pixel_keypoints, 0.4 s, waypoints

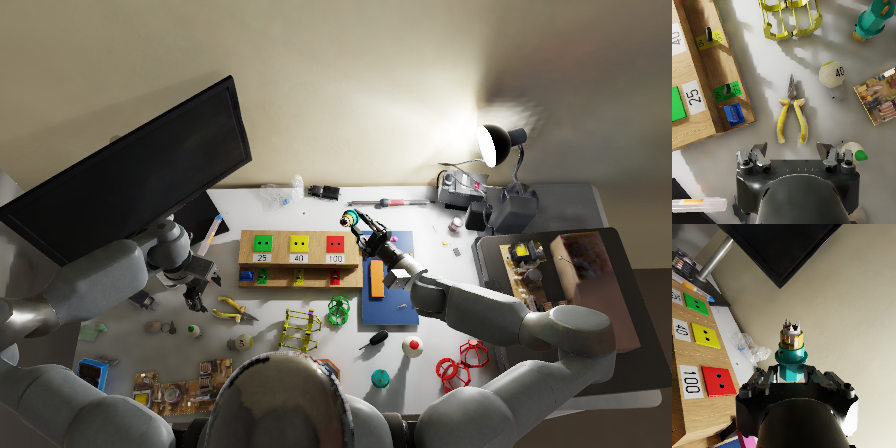R 45 -19 1295, -60 -65 47, 50 -76 -42, 34. L -321 193 1288, 15 49 86, -34 84 -42, 73. Camera 1305, 2 -44 -90

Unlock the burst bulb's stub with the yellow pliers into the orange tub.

R546535500515494495519485506 L369596530379643530393600526
